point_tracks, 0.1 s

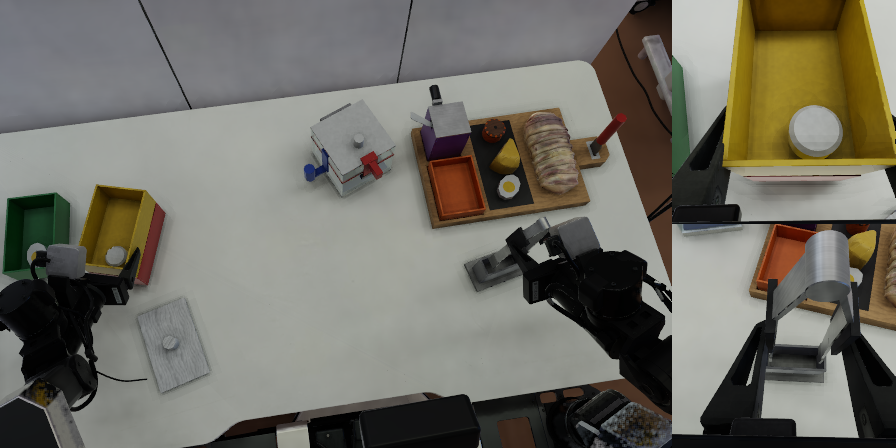R 275 26 779, -30 -55 78, 93 -37 10, 46. L -356 44 865, 11 -69 72, 99 11 -4, 82. Camera 922, 0 -33 -95
0: (586.5, 298.2, 0.686)
1: (509.8, 251.1, 0.776)
2: (551.6, 233.7, 0.782)
10: (74.7, 313.9, 0.779)
11: (140.9, 256.1, 0.863)
12: (77.5, 248.5, 0.867)

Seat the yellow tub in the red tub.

0: (586.4, 298.2, 0.686)
1: (510.7, 250.7, 0.776)
2: (550.5, 234.1, 0.782)
10: (75.6, 315.0, 0.782)
11: (134.6, 256.4, 0.866)
12: (85.2, 250.5, 0.870)
